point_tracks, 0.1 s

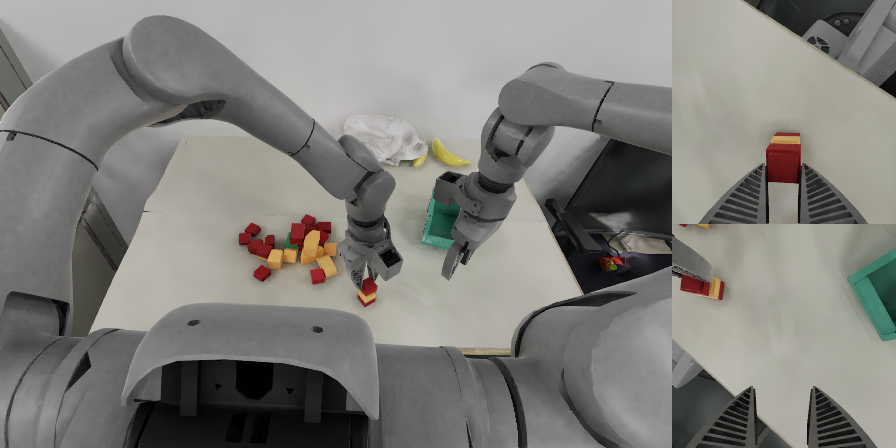R 256 90 822, -3 67 74, 74 -48 47, 51. L 68 131 897, 5 61 79, -84 45 -29, 30. Camera 821, 3 -67 -74
0: (472.3, 228.9, 0.733)
1: (445.8, 275.1, 0.805)
2: (465.3, 257.4, 0.838)
10: (365.7, 252.0, 0.802)
11: (356.5, 285.6, 0.890)
12: (373.9, 275.0, 0.904)

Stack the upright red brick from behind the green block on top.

0: (472.4, 228.8, 0.733)
1: (445.7, 275.2, 0.805)
2: (465.5, 257.3, 0.839)
10: (366.4, 252.0, 0.802)
11: (362.5, 282.1, 0.895)
12: (369.6, 277.9, 0.901)
